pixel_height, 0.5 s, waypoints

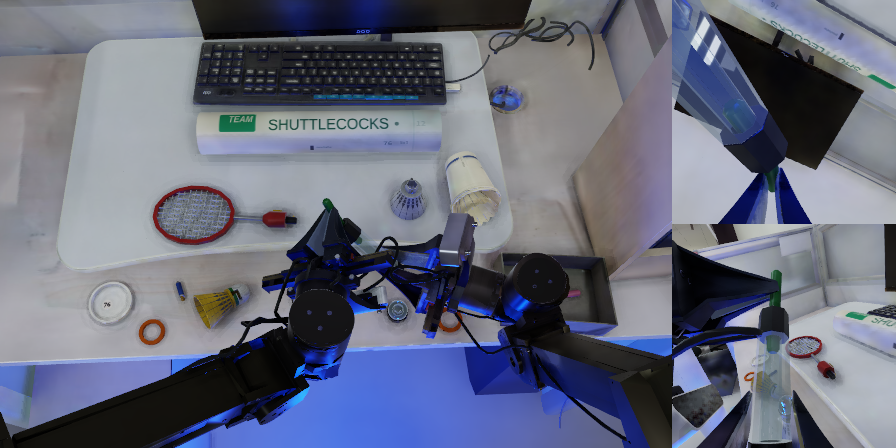R 60 718 292, -95 -3 32, 30 26 92, 26. L -10 654 324, 10 14 99, -87 50 1, 9. Camera 909, 0 90 43, 100 1 0

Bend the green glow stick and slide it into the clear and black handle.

R386261191500500500474 L331216256502503508491
